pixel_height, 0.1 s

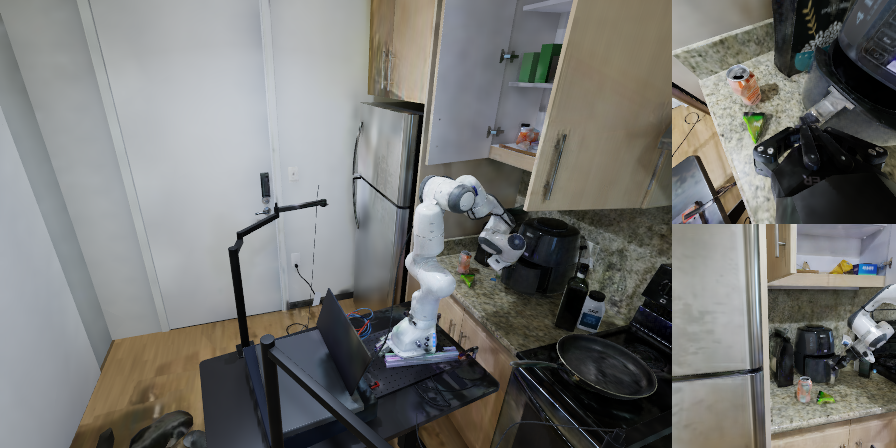R 799 878 1454, 21 73 66, 95 1 -31, 0. Camera 1013, 0 41 91, 100 0 0

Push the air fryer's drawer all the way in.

R504268124497502500500
